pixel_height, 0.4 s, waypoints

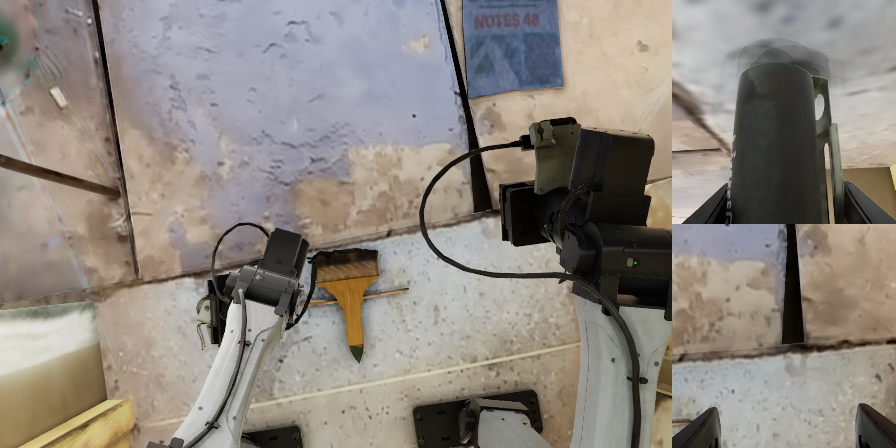R 232 707 110, -5 93 37, 99 0 14, 59. L -195 898 -40, -60 80 -5, 8 0 -100, 45. Camera 963, -1 99 10, 100 1 0

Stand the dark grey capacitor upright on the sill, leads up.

R528195256500500500501 L209312063498501506538
